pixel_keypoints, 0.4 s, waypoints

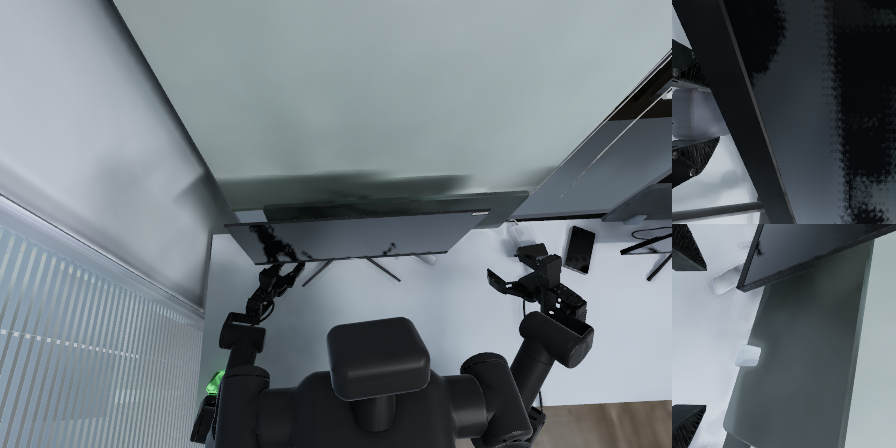R 488 108 1092, -33 -41 85, 91 -37 17, 108. L -134 112 1291, 50 -64 59, 86 47 -22, 44. Camera 1251, -1 -42 -91

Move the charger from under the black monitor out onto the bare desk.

L432617456456578462451574455
